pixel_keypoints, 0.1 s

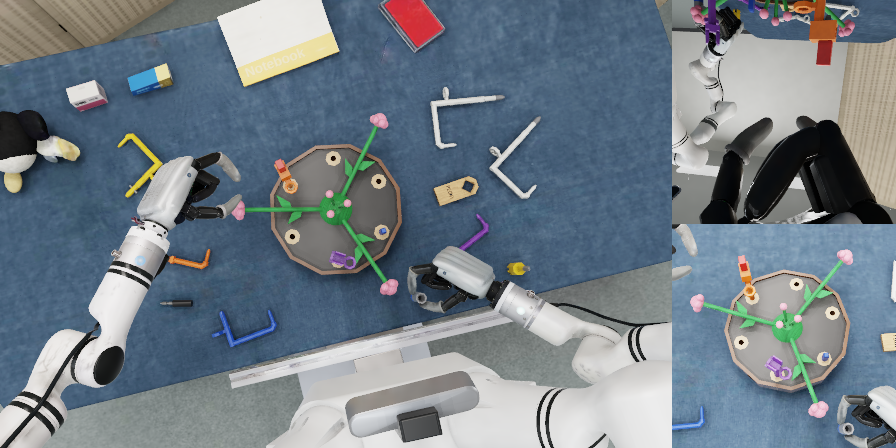R 152 137 927, -77 60 20, -60 -80 8, 18, tips -20 103 113, -37 119 137, -30 83 79, -44 83 63, -60 81 54. L -151 -55 765, 97 -8 22, -12 -98 16, 23, tips 17 98 119, 42 120 139, 32 81 77, 43 81 61, 56 86 48. Camera 1008, 0 -10 -99

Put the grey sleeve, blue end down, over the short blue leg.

R635553495585617496579603494 L321454500401425501404469500t500500500i500499500
